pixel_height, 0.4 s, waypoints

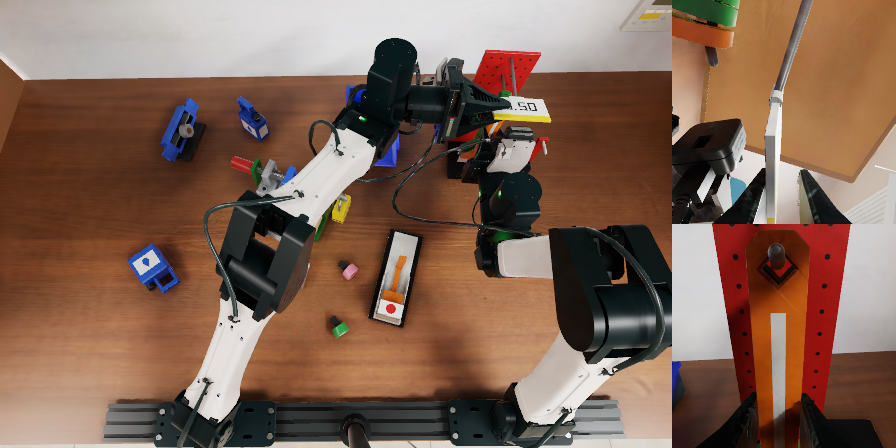R 281 638 433, 8 4 100, 100 1 -8, 22. L 243 511 393, 100 0 -8, 2 -96 29, 16. Camera 790, -1 93 37, 100 1 0

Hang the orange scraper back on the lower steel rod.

R492131154500500499486 L499109278500500500499
